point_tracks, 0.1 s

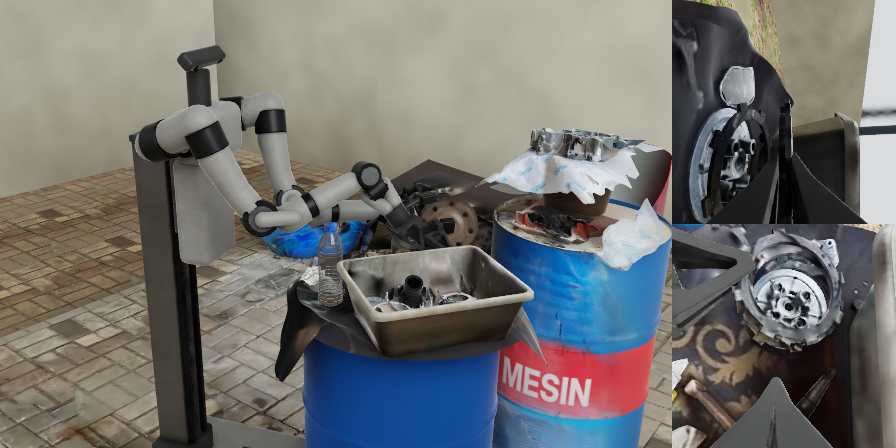R 218 56 1927, 58 72 37, 31 23 -92, 0. L 306 74 1996, 66 45 -61, 6 -83 -55, 7. Camera 823, 0 -94 -34
0: (394.7, 211.7, 1.882)
1: (418.6, 244.6, 1.936)
2: (421.8, 246.6, 1.917)
10: (417.8, 231.3, 2.069)
11: (450.9, 247.4, 1.989)
12: (449.4, 255.7, 2.004)

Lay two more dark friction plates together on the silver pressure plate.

0: (394.7, 211.8, 1.882)
1: (418.6, 244.7, 1.936)
2: (421.8, 246.7, 1.917)
10: (418.7, 233.9, 2.067)
11: (451.8, 251.1, 1.988)
12: (450.7, 257.1, 1.999)
